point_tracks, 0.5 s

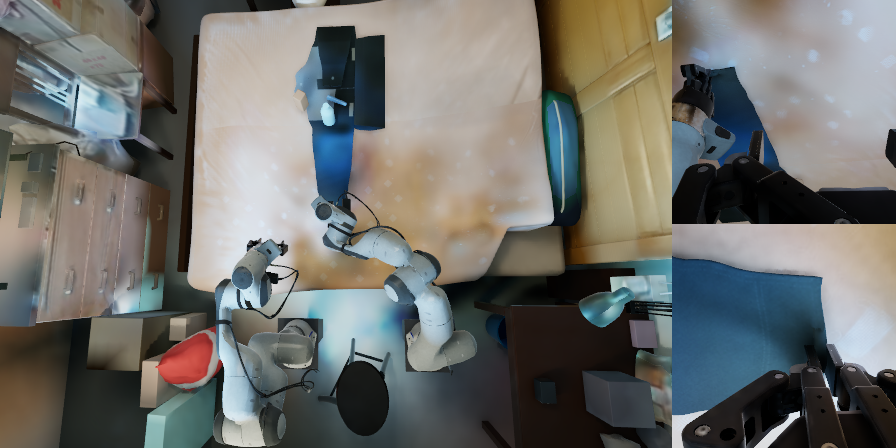R -19 -44 1729, 9 2 100, -1 100 -2, 10. L -255 69 1383, 9 -29 95, -99 -12 6, 88. Camera 1721, -8 -16 -98
0: (329.5, 214.1, 1.610)
1: (332.2, 212.3, 1.730)
2: (332.2, 218.2, 1.729)
10: (263.5, 252.2, 1.268)
11: (259.1, 239.7, 1.386)
12: (285.5, 243.0, 1.379)

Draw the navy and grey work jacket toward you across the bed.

0: (331.6, 230.7, 1.595)
1: (334.1, 228.9, 1.715)
2: (334.1, 232.9, 1.715)
10: (268.7, 232.4, 1.307)
11: (265.1, 222.8, 1.428)
12: (290.2, 228.5, 1.420)
